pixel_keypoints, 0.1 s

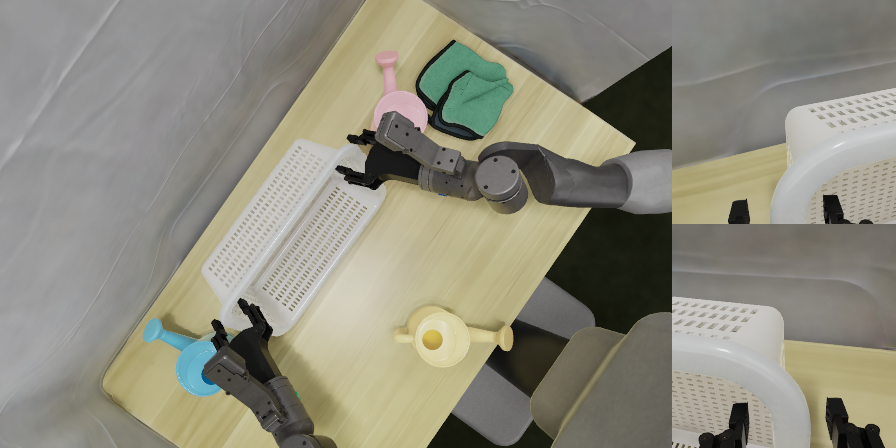R 22 -113 863, -82 -24 52, 36 -92 14, 48. L -169 148 849, -52 -67 53, 76 -65 -7, 47. Camera 1042, 0 -5 -100

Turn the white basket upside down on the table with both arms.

R577413491509404497514384490 L426727491400629497388644494
